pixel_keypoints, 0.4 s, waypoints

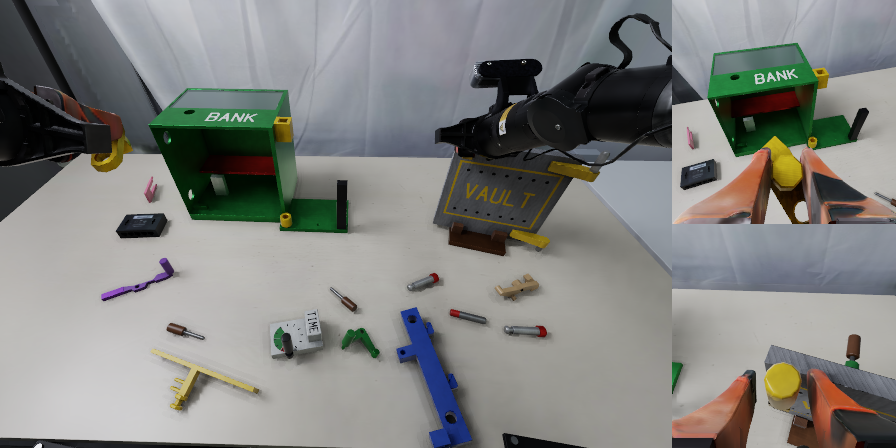R 228 -135 507, 0 -10 99, 100 1 0, 37. L -234 -98 293, 20 -27 94, 97 20 -15, 18. Camera 481, 0 -72 -70

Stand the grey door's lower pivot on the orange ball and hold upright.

R678357499630378499642379499 L105337501268352505251347496
